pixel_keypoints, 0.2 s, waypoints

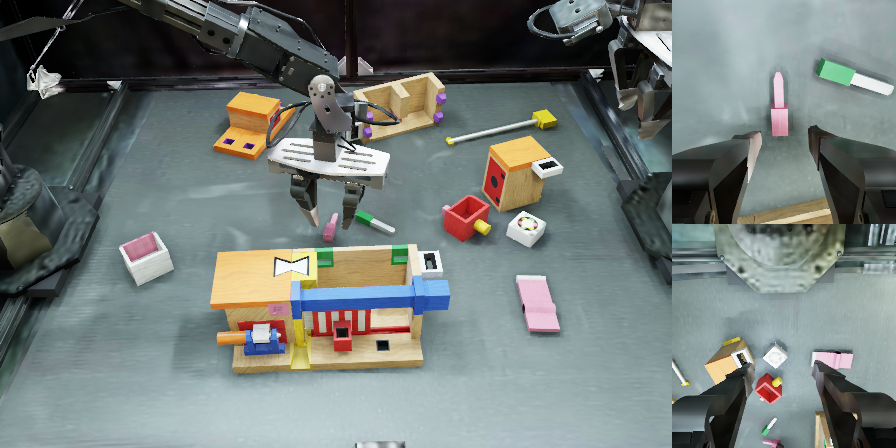R 335 -122 655, 2 72 70, -2 70 -72, 49. L -8 -4 800, 5 72 69, 96 16 -23, 33. Camera 586, -3 -72 -70

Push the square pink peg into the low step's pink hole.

R838183500786311502809367498 L490404515513512514474501514
